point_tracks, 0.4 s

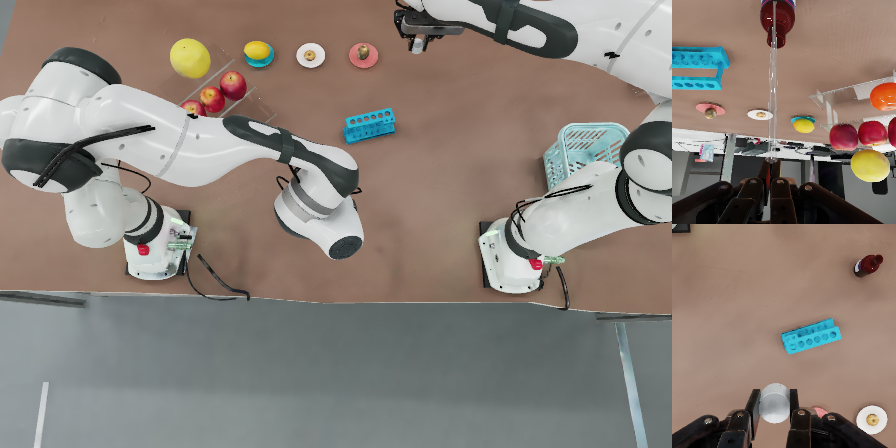R 190 -417 924, 0 26 97, -100 -2 0, 28. L -52 -181 1008, -21 -65 73, -96 27 -4, 5. Camera 1177, 0 -26 -96
0: (429.7, 2.8, 0.808)
1: (428.1, 44.1, 0.924)
2: (407.6, 43.7, 0.924)
10: (324.4, 179.4, 0.921)
11: (310.6, 153.5, 1.008)
12: (320.0, 151.0, 1.009)

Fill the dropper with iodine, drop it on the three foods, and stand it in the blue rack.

0: (429.8, 2.7, 0.808)
1: (422.3, 43.9, 0.924)
2: (413.5, 43.8, 0.924)
10: (325.1, 182.3, 0.929)
11: (311.8, 153.2, 1.010)
12: (319.4, 151.2, 1.010)
